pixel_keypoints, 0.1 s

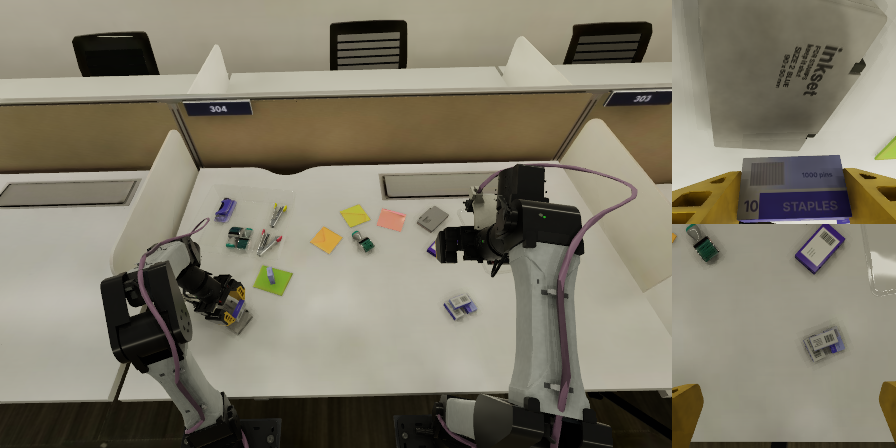R 267 53 656, -1 21 98, 100 -1 1, 94. L -261 220 860, 47 61 64, 27 -78 56, 49. Camera 858, -2 -62 -78

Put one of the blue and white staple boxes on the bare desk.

L384586466415608472409623503
